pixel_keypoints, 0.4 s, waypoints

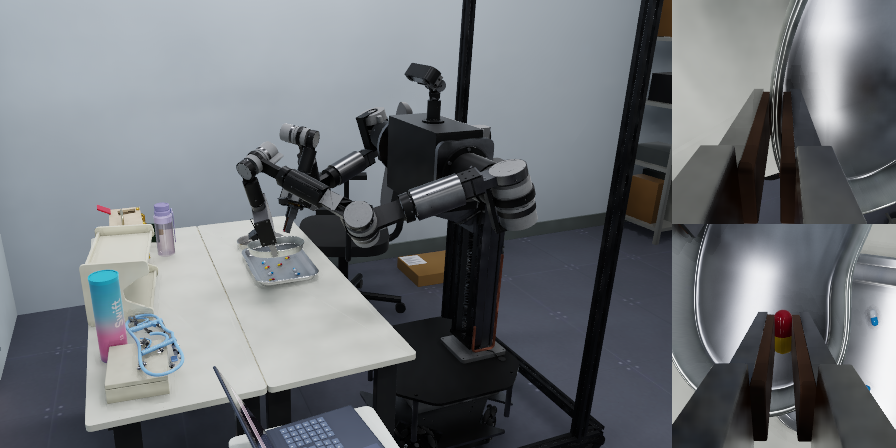R -152 14 1847, -28 96 -3, -51 -12 85, 7. L -183 83 1763, 19 78 60, -20 -56 80, 5. Camera 829, 0 -94 -34

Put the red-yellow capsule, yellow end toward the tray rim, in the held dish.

R464458491454514494452513489 L428494500438539498439544502
